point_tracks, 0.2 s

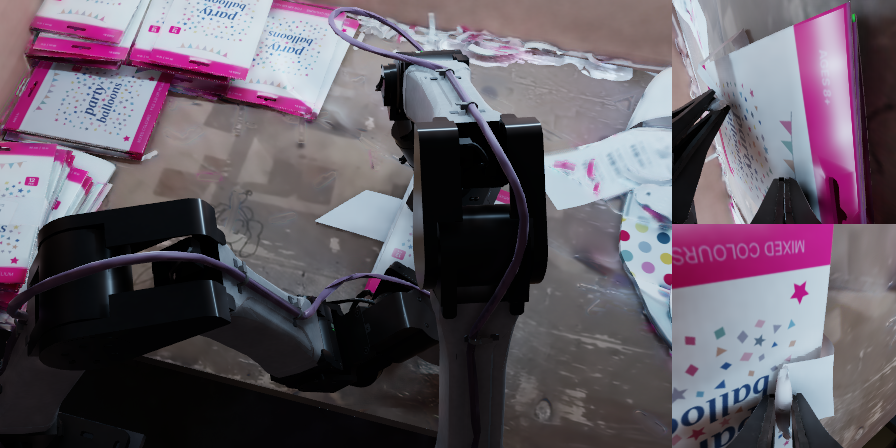R 176 10 900, 48 62 62, 76 6 -64, 8. L 108 70 879, 48 -36 80, -33 77 54, 0. Camera 833, 0 -47 -88
0: (440.4, 166.9, 0.826)
1: (467.7, 231.1, 0.909)
2: (487.9, 232.6, 0.891)
10: (383.1, 328.9, 0.783)
11: (422.0, 287.8, 0.885)
12: (428.6, 275.8, 0.874)

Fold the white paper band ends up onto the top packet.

0: (434.3, 167.4, 0.828)
1: (465.0, 229.7, 0.911)
2: (479.2, 230.9, 0.898)
10: (381.7, 328.4, 0.786)
11: (420.1, 289.0, 0.888)
12: (426.9, 277.0, 0.878)
